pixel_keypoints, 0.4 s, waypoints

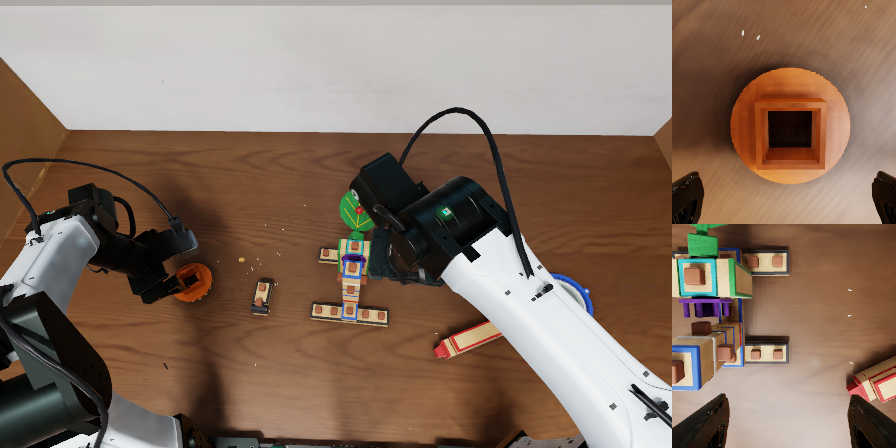R 101 63 566, 5 24 97, 99 10 -7, 55. L -324 97 723, 24 35 91, 51 75 -42, 79. Camera 754, -2 -49 -87

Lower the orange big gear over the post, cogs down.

R577540502539556502590564501 L293549504347607500330543505
